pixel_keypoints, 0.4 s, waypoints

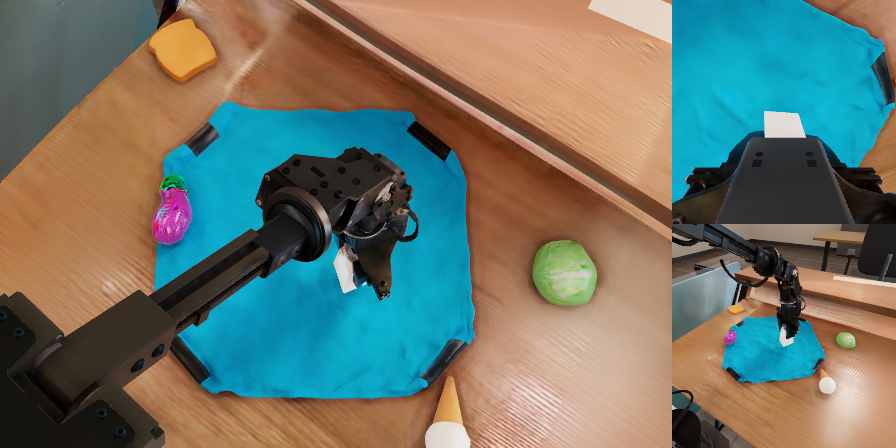R 18 29 722, 1 39 92, 40 84 -36, 30. Camera 754, 0 -38 -93

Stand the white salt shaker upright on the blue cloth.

R555501536543564523552593538
